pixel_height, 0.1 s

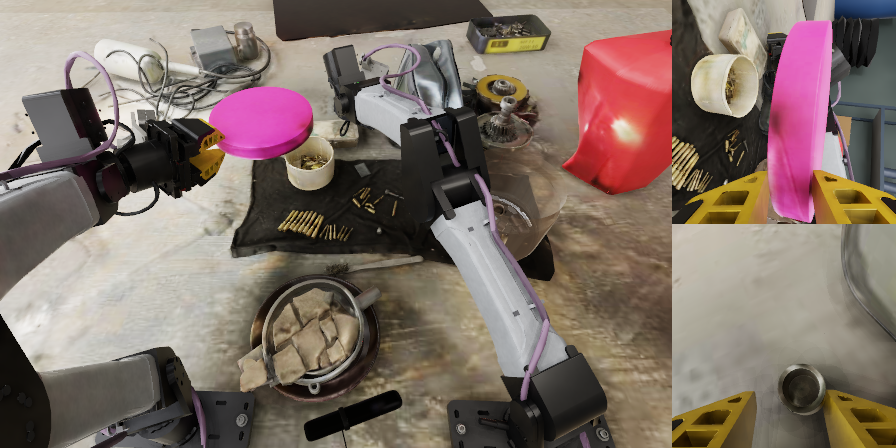R 53 526 738, 21 59 78, 90 19 -38, 37. L -185 360 422, 63 31 71, 20 -95 24, 23. Camera 548, -2 80 60, 100 2 0

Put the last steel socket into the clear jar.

R367106024502503498501 L217145188500500500477
